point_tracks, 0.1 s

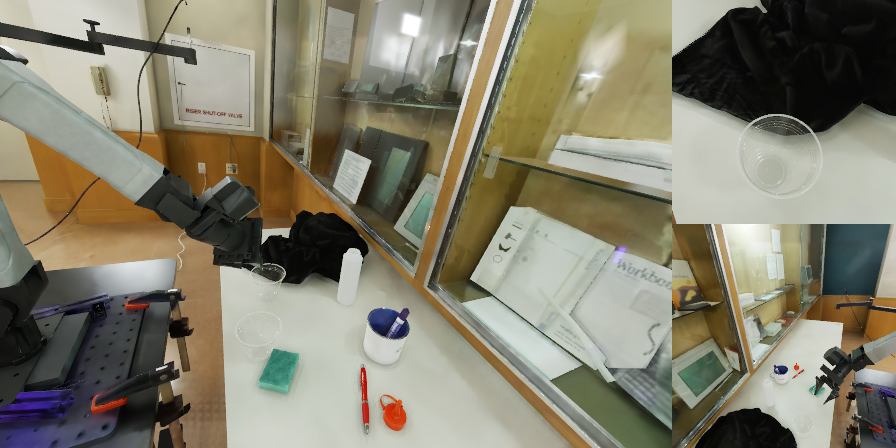R -200 96 618, 15 29 95, 99 -5 -14, 49. Camera 527, 13 -90 -41
0: (220.8, 256.4, 0.505)
1: (235.5, 265.8, 0.623)
2: (263.9, 265.0, 0.613)

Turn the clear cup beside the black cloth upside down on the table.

0: (223.1, 264.9, 0.521)
1: (232.3, 273.2, 0.637)
2: (261.0, 270.2, 0.634)
